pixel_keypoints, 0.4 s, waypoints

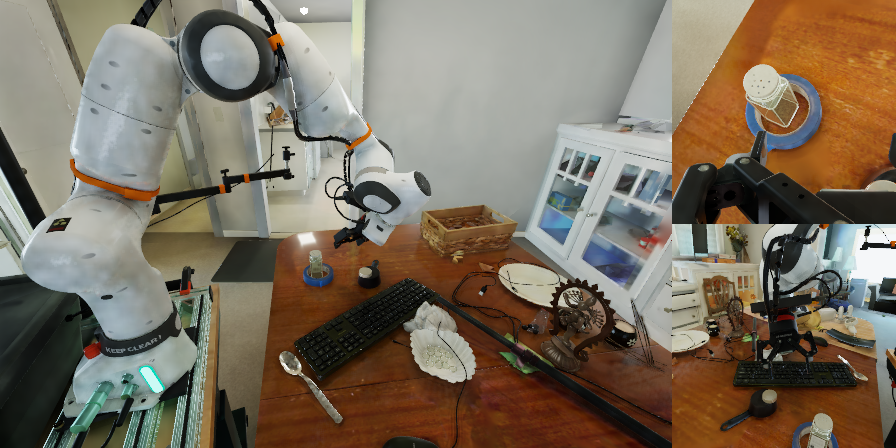R 33 66 878, -49 47 73, 82 -5 58, 86. Camera 605, -2 -89 -45

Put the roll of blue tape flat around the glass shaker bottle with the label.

R531504502497532501523527501
